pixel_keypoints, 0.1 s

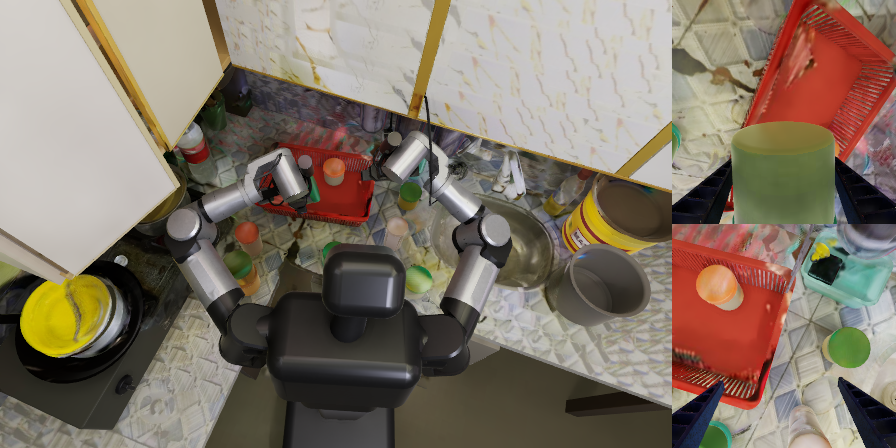R 150 -146 1243, -10 -1 100, 99 -9 10, 103. L -118 -95 1251, -4 10 99, -27 -96 9, 82. Camera 1269, 1 -47 -88

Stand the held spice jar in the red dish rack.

R547426505515431498556435508 L460443500460440499465469501
